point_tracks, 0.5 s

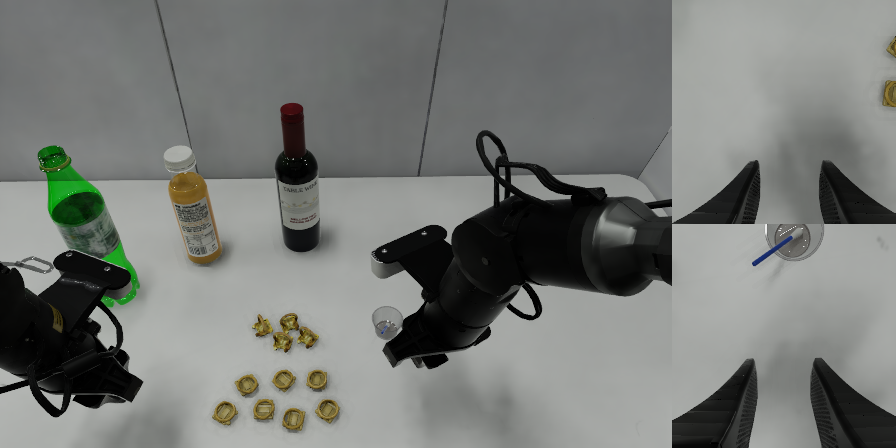R 104 135 539, -11 57 82, 86 -35 36, 29. L -238 165 508, 9 55 83, 93 25 -27, 33. Camera 561, 0 -72 -69
0: (466.4, 298.5, 0.441)
1: (412.5, 356.2, 0.531)
2: (447.5, 336.9, 0.548)
10: (38.3, 341.2, 0.409)
11: (127.5, 391.0, 0.501)
12: (87.0, 373.6, 0.515)

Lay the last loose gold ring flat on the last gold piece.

done
